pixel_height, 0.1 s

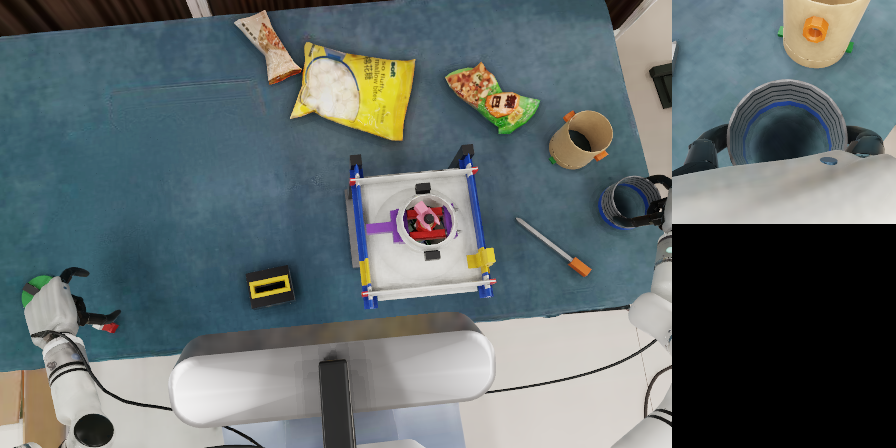R 566 1059 289, -47 78 42, 66 0 75, 91, tips -2 78 138, -10 159 146, -18 69 92, -34 75 80, -50 77 69. L -411 1003 105, 43 83 36, -67 2 74, 84, tips 2 79 136, 15 153 146, 21 69 88, 37 74 78, 53 78 69. Camera 1119, 0 97 23, 100 0 0

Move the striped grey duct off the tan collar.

R631202055500500500454t500500500i500500500 L085297110500493501506t500501500m500500500
